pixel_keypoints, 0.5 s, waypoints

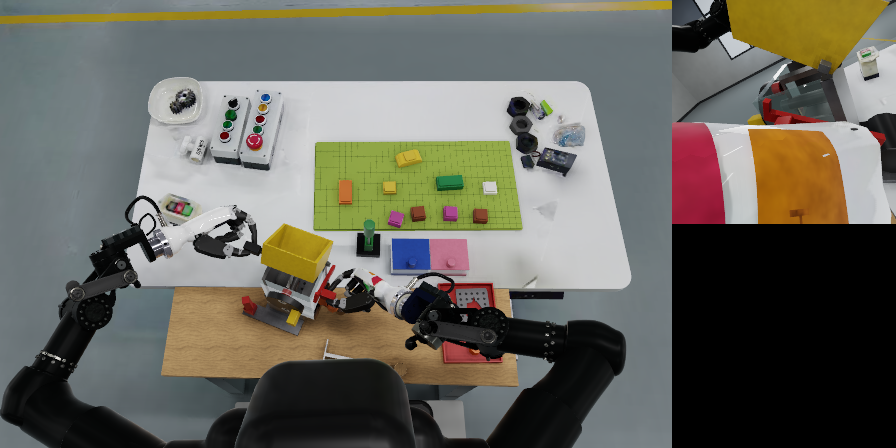R -15 144 1076, -100 3 9, 5 -63 77, 20, tips -71 113 181, -80 164 200, -69 120 145, -87 120 134, -108 124 127. L -160 45 1018, 87 49 -4, 44 -74 50, 17, tips -1 144 169, 5 187 182, 17 144 132, 32 153 122, 53 161 116. Camera 1207, -2 -41 -91

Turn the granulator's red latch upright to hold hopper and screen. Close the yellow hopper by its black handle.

R552605500492614506493600494t500499500 L361506510418545506411559513r500500500
